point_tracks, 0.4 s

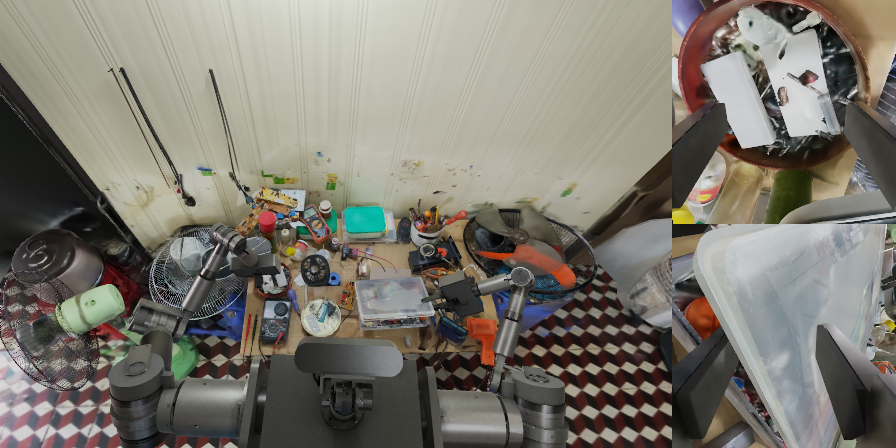R 310 270 1218, -81 37 45, -55 -74 -38, 34. L -260 192 1335, 9 44 90, -99 9 6, 56. Camera 1330, 3 -55 -83
0: (462.9, 294.1, 1.164)
1: (431.9, 309.6, 1.228)
2: (424.6, 299.0, 1.208)
10: (255.8, 265.3, 1.227)
11: (255.1, 277.0, 1.337)
12: (275.4, 275.3, 1.333)

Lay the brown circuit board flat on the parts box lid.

0: (464.9, 299.9, 1.164)
1: (433.4, 314.7, 1.228)
2: (426.3, 304.5, 1.204)
10: (255.8, 265.3, 1.228)
11: (255.2, 277.1, 1.337)
12: (275.4, 275.3, 1.333)
